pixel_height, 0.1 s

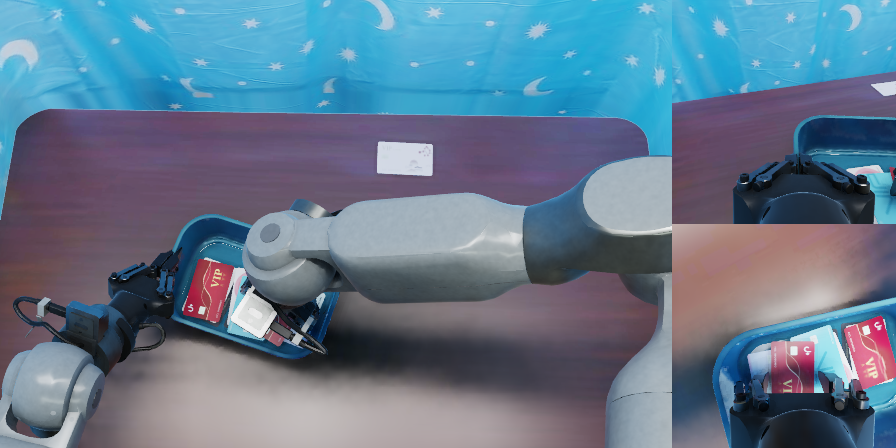R -81 1054 247, -10 99 4, -86 -10 50, 64. L -221 1014 323, 30 57 76, 94 -5 -33, 4. Camera 1078, 0 94 34, 100 0 0

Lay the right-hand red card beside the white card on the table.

R279313020499501500501 L178252064500500500496
